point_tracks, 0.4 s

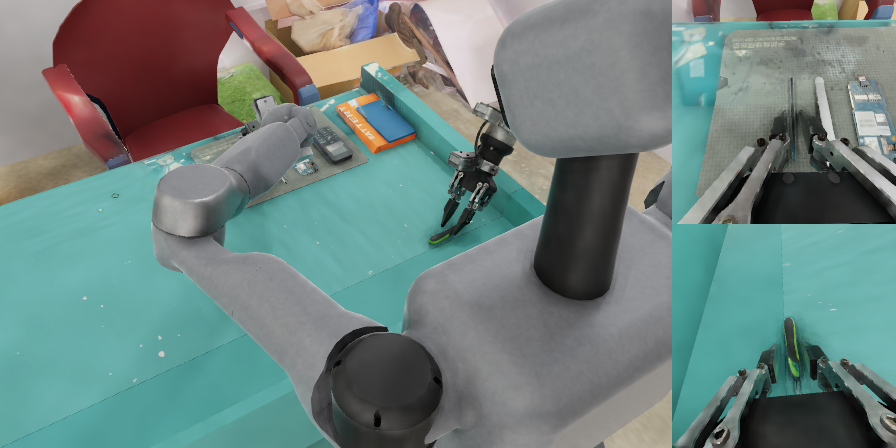R 231 4 1188, -45 87 20, -55 -44 71, 35. L -179 -124 1332, -32 14 94, 87 -35 35, 17. Camera 877, 0 -70 -71
0: (480.3, 172.9, 1.165)
1: (460.3, 232.2, 1.169)
2: (441.6, 220.1, 1.208)
10: (268.1, 155.7, 1.220)
11: (264.2, 166.3, 1.339)
12: (249.0, 171.5, 1.326)

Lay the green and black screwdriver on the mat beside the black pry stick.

0: (478.7, 177.6, 1.175)
1: (456.8, 235.0, 1.183)
2: (442.8, 226.1, 1.212)
10: (268.2, 155.9, 1.220)
11: (264.3, 166.3, 1.339)
12: (249.0, 171.6, 1.326)
